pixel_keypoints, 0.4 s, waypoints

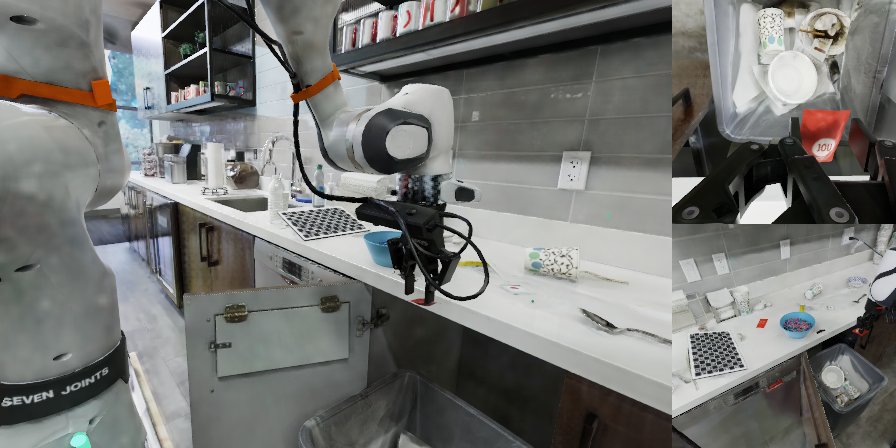R 151 125 599, 3 97 26, -62 -19 76, 41. Camera 290, 3 -98 -21

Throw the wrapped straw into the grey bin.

R581501483596607476563588490
